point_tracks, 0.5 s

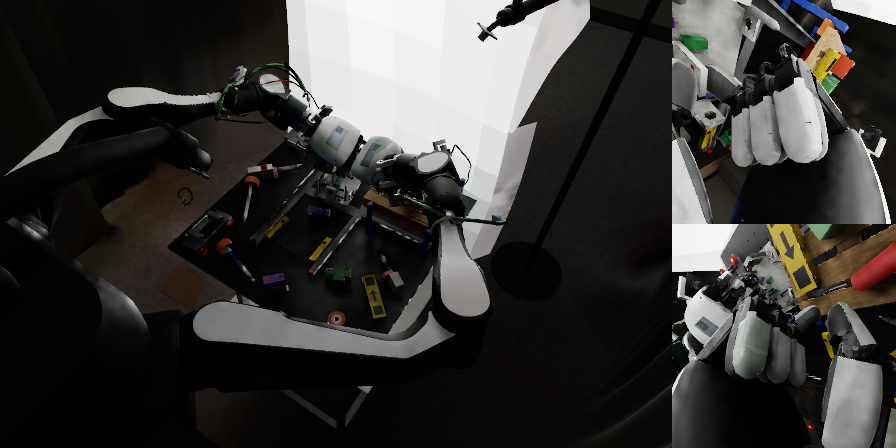R 106 -59 1058, -5 65 76, 64 61 -47, 10, tips 37 88 67, 37 54 71, 23 74 6, 39 72 -7, 54 70 -19. L -4 -117 1193, -11 81 58, 91 32 -27, 4, tips 37 -89 70, 35 -57 72, 19 -74 13, 34 -73 -1, 49 -73 -14. Camera 899, 0 -64 -77
0: (397.2, 149.8, 0.966)
1: (383.7, 190.3, 1.065)
2: (393.7, 198.9, 1.051)
3: (0.037, 0.088, 0.067)
4: (0.037, 0.054, 0.071)
5: (0.023, 0.074, 0.006)
6: (0.039, 0.072, -0.007)
7: (0.054, 0.070, -0.019)
10: (340.4, 124.3, 1.123)
11: (339.3, 174.2, 1.190)
12: (329.6, 171.0, 1.196)
13: (0.037, -0.089, 0.070)
14: (0.035, -0.057, 0.072)
15: (0.019, -0.074, 0.013)
16: (0.034, -0.073, -0.001)
17: (0.049, -0.073, -0.014)

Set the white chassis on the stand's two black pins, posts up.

0: (397.4, 150.7, 0.966)
1: (382.3, 190.3, 1.065)
2: (394.9, 201.0, 1.048)
4: (0.037, 0.055, 0.071)
10: (339.3, 124.0, 1.121)
11: (337.7, 173.7, 1.188)
12: (329.7, 171.2, 1.194)
